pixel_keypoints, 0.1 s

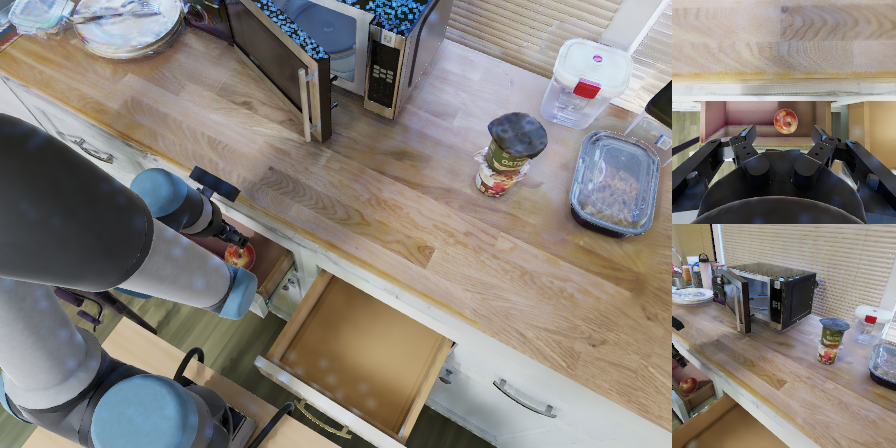R -232 16 994, 14 23 96, 86 46 -23, 85. Camera 879, 0 -46 -89

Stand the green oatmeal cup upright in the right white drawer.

R353492449358494456402532453
